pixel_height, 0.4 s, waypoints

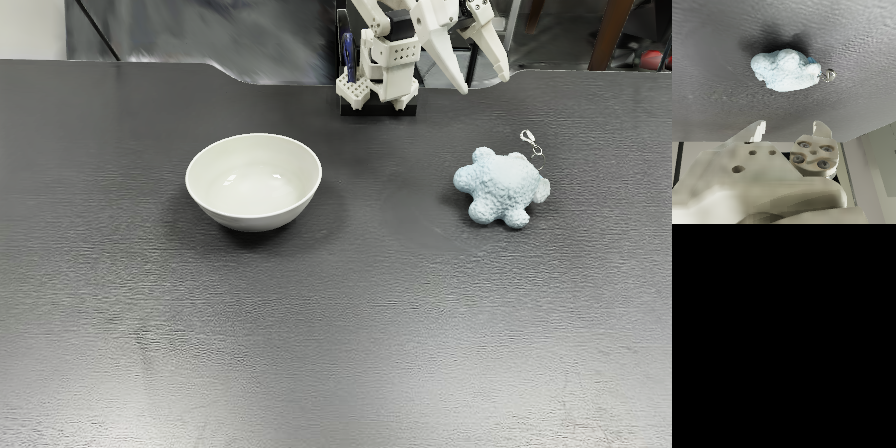R 149 290 530, 33 71 -63, 93 -10 37, 39. Camera 416, 1 68 73, 100 -2 0

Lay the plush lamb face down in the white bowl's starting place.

done
